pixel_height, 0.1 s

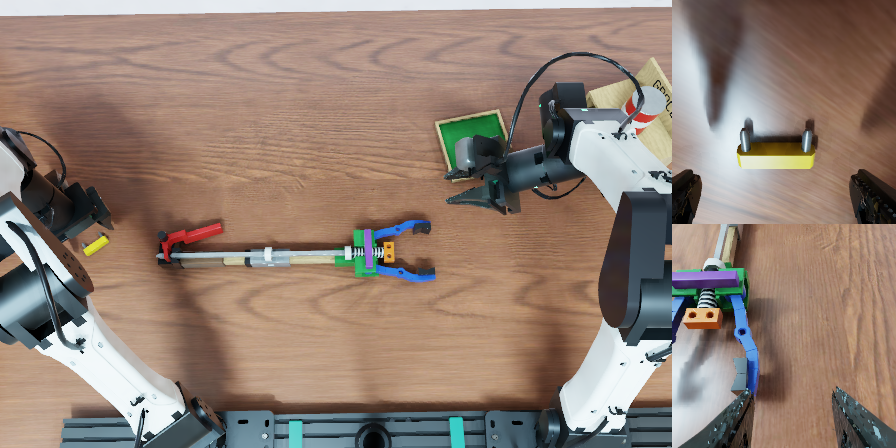R 151 800 337, -82 57 0, 0 -1 100, 38. L -442 871 285, 10 99 -13, 79 0 62, 69. Camera 905, -3 94 33, 100 4 0

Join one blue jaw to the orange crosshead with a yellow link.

R454188104500500500501 L091242021499500499499
